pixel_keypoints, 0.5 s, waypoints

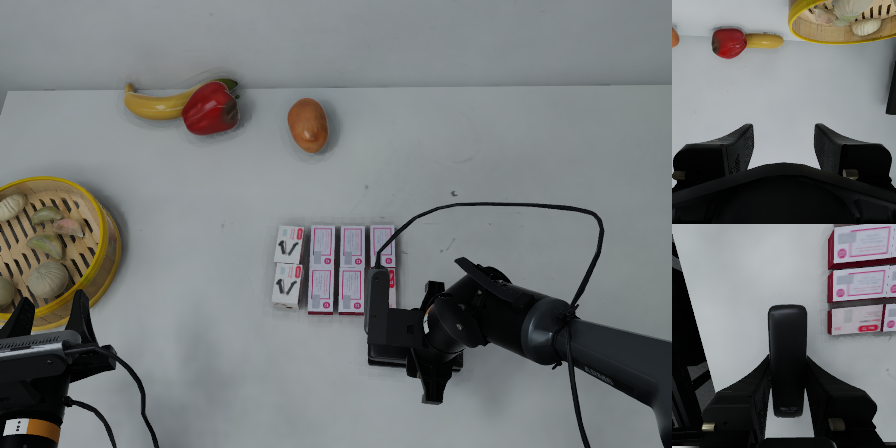R 105 168 783, -14 42 90, 9 -90 43, 33. L -305 90 652, -12 -77 63, -99 14 -2, 52. Camera 830, -3 -43 -90

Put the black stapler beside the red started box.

R610602519575649529597611517 L198783500184631500254617500
